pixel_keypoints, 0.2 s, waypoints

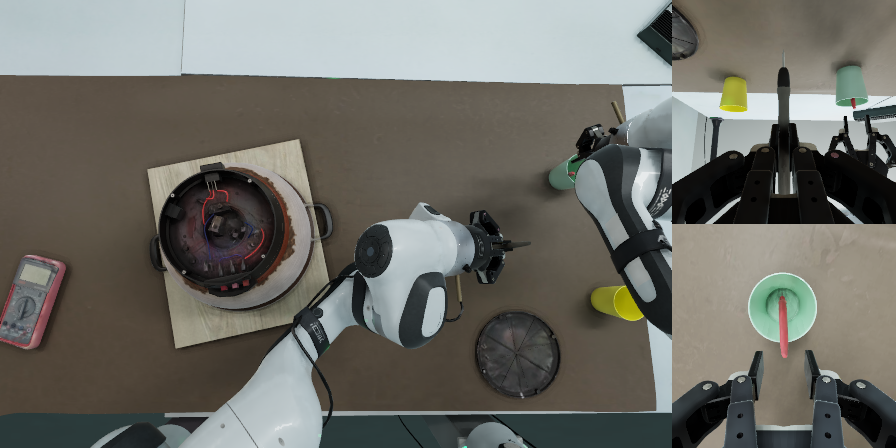R 521 -116 770, 14 7 99, 30 95 -11, 39. L 319 42 688, 79 2 61, -7 -99 12, 11. Camera 879, 2 -12 -99

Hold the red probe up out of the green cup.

R772401530733401526745444526 L631535500666525499668541501
